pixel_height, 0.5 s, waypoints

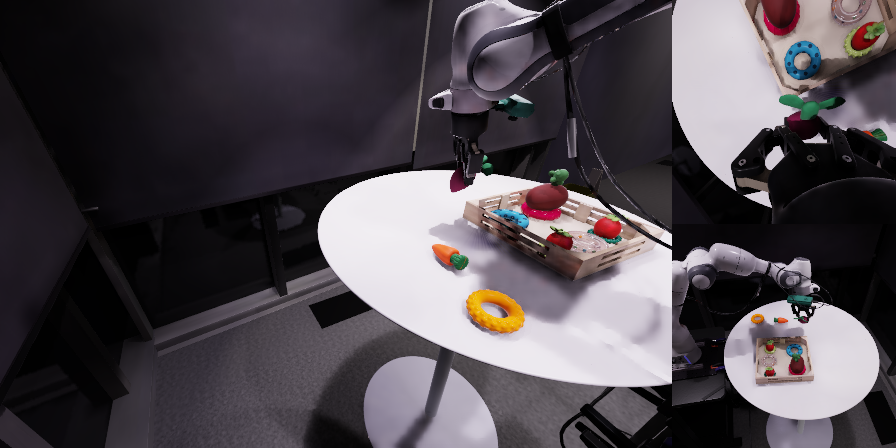R 318 240 650, 19 97 12, -7 14 -99, 52. Camera 378, -1 49 87, 100 3 0

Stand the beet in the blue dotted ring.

R514189105487465425460
